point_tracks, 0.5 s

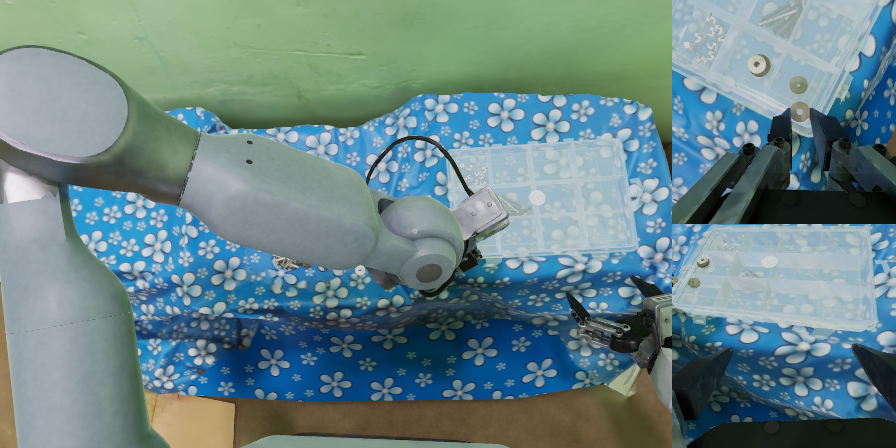R 402 93 742, -15 -55 82, 97 -24 2, 101. L 213 26 788, 42 2 91, 48 84 -24, 17. Camera 873, -9 -31 -95
0: (652.4, 343.4, 0.644)
1: (560.4, 294.0, 0.741)
2: (636.6, 274.9, 0.744)
10: (451.9, 240.6, 0.679)
11: (473.0, 249.8, 0.783)
12: (460.7, 230.4, 0.792)

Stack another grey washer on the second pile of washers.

10: (461.6, 235.7, 0.683)
11: (480.8, 243.7, 0.788)
12: (469.9, 226.8, 0.796)
